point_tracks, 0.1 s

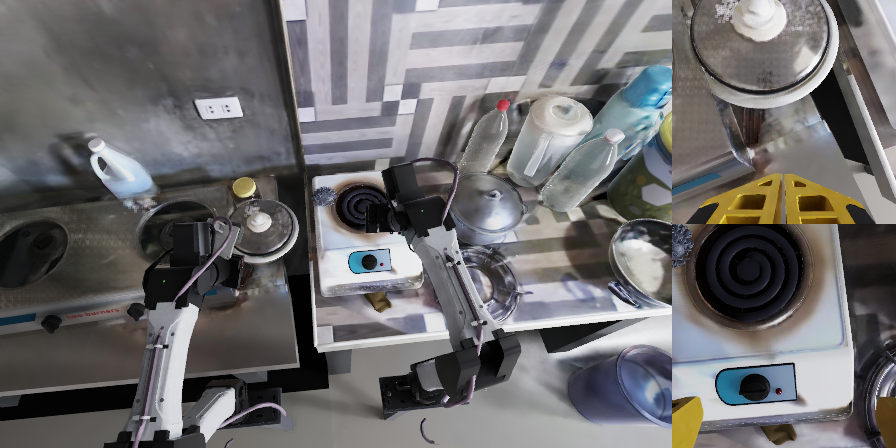R 138 -10 832, 1 0 100, 100 -1 -1, 87. L -234 88 807, 14 -5 99, 98 18 -13, 0. Camera 978, -3 -53 -85
0: (403.8, 218.6, 0.712)
1: (371.8, 219.9, 0.832)
2: (417.0, 219.3, 0.831)
10: (208.4, 271.8, 0.689)
11: (238.4, 263.2, 0.806)
12: (230.2, 261.5, 0.809)

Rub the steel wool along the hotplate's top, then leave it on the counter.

0: (385.5, 214.5, 0.741)
1: (360.6, 213.2, 0.864)
2: (404.2, 216.1, 0.856)
10: (223.8, 277.9, 0.704)
11: (254.8, 266.8, 0.819)
12: (247.1, 264.2, 0.822)
